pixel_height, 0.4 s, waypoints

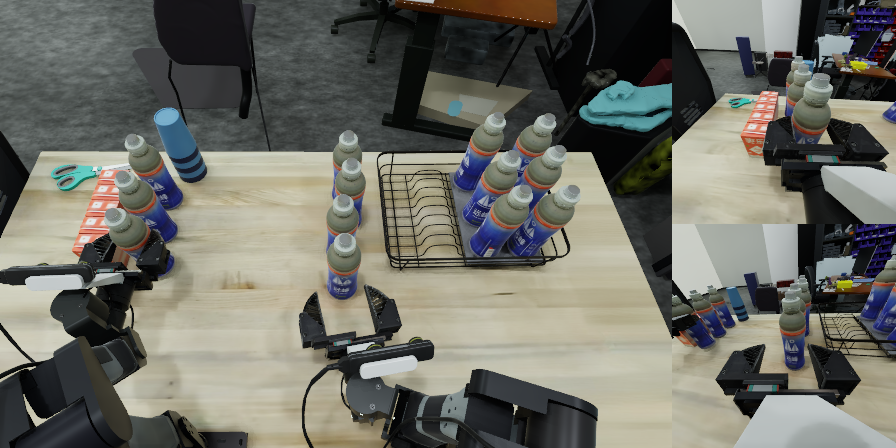R 22 700 257, -20 5 98, 98 10 19, 91. L -392 690 376, -4 8 100, 100 -1 4, 64. Camera 848, 1 86 50, 100 -1 0

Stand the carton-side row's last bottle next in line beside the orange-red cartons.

R350302117495501487501 L126236158501493501460
